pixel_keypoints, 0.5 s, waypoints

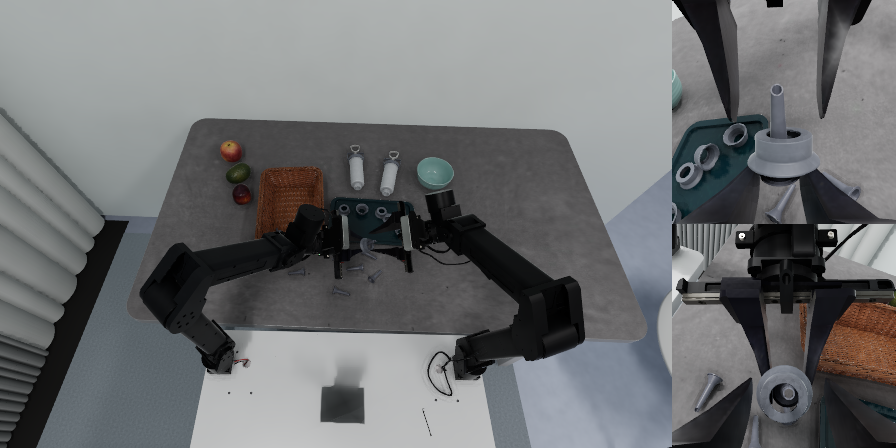R 97 43 885, -90 17 39, -7 -96 28, 41. L 67 55 918, 87 7 49, 6 97 -25, 20. Camera 953, 1 -54 -84

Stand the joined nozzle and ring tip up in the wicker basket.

R587514502540542499538510496 L484528500526537503525526497
